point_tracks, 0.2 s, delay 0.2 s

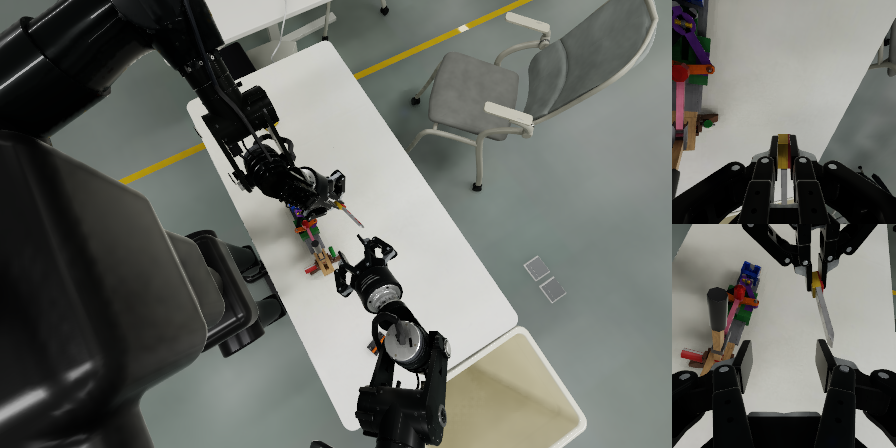R 35 53 600, -30 -48 82, 75 -65 -11, 53. L 4 -52 663, 44 15 89, 65 -73 -20, 13. Camera 846, 0 -23 -97
0: (374.1, 283.1, 0.501)
1: (339.4, 257.9, 0.604)
2: (364.1, 236.8, 0.596)
10: (312.4, 190.4, 0.557)
11: (341.9, 197.9, 0.660)
12: (333.2, 208.0, 0.666)

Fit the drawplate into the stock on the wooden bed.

0: (363.7, 299.9, 0.534)
1: (331.7, 273.6, 0.635)
2: (357.0, 255.6, 0.633)
10: (309.2, 187.1, 0.549)
11: (335.3, 199.2, 0.656)
12: (330.4, 205.8, 0.658)
